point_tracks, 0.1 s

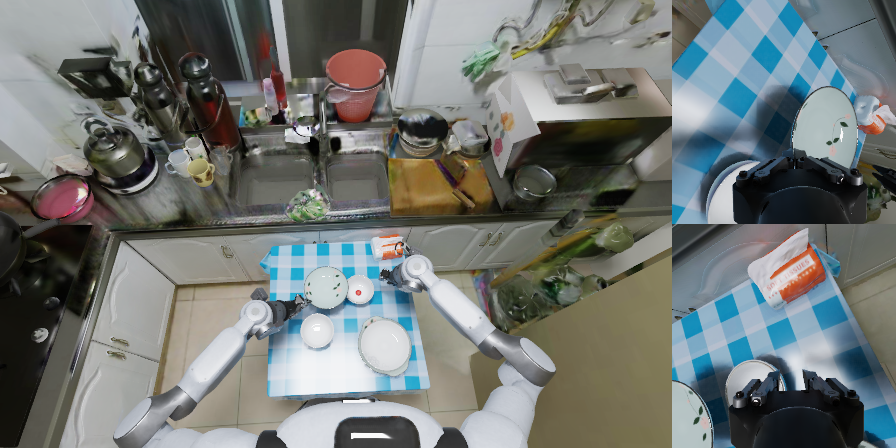R 178 210 1317, -19 25 95, 91 40 8, 31. L -91 277 1271, 47 3 88, 62 -73 -30, 2. Camera 1363, 1 -49 -87
0: (395.5, 277.3, 1.203)
1: (377.9, 278.2, 1.315)
2: (390.3, 283.4, 1.319)
10: (290.9, 307.6, 1.165)
11: (312.2, 299.6, 1.267)
12: (308.5, 303.7, 1.274)

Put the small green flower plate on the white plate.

0: (395.5, 277.3, 1.203)
1: (377.7, 278.1, 1.315)
2: (390.5, 283.5, 1.319)
10: (303.6, 318.4, 1.141)
11: (325.5, 311.3, 1.241)
12: (321.7, 314.6, 1.248)
